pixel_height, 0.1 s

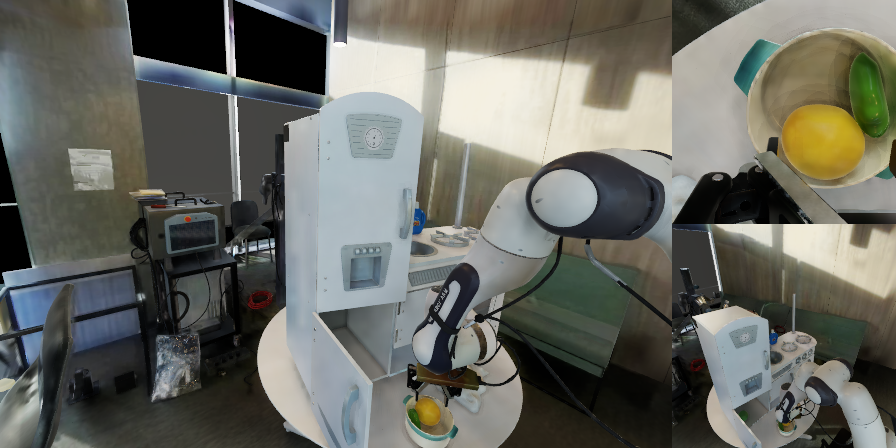R 285 650 632, 2 100 5, -98 1 20, 74. Camera 747, 1 24 97, 100 -3 0

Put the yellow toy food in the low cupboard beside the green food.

R429407067502505500499
